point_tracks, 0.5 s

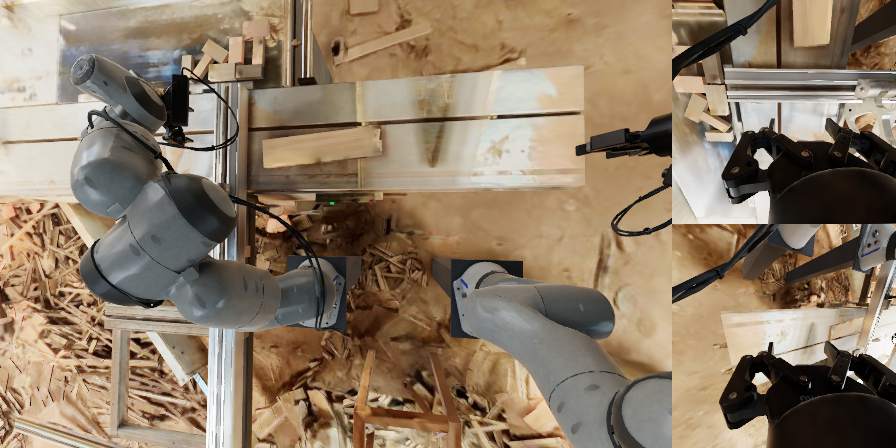R 549 -153 686, -30 4 95, -95 -2 -30, 88. L -436 -294 960, 18 3 98, -1 100 -3, 88. Camera 1148, -18 -3 -98
0: (662.7, 136.4, 0.571)
1: (608.9, 155.0, 0.702)
2: (573.1, 150.8, 0.669)
10: (162.8, 111.3, 0.842)
11: (190.9, 144.2, 0.959)
12: (191.9, 108.9, 0.962)

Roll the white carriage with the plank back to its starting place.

done
